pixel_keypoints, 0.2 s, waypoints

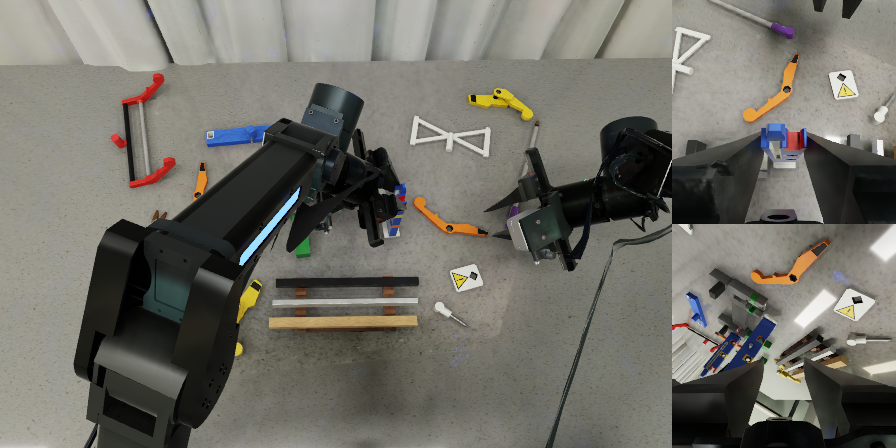R 232 -4 676, -69 19 70, 36 92 11, 35. L 92 -37 680, 66 21 72, 12 92 -38, 27. Camera 761, 0 -38 -93

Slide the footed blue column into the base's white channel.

R748469500654467499667524500 L509428502563472511560454495
